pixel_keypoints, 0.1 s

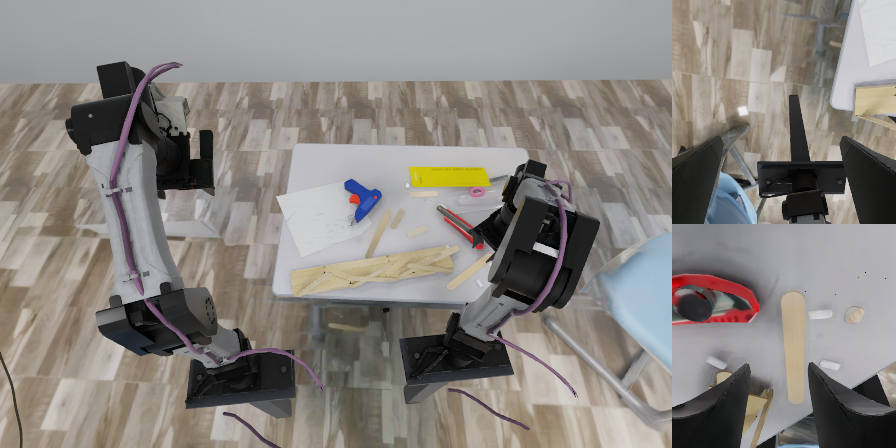R 358 64 905, 11 43 89, 55 72 -42, 43. L -274 -63 689, -2 8 100, 100 -7 3, 87. Camera 863, -3 -52 -85

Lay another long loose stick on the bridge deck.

R659522510632538508655569506 L322428500
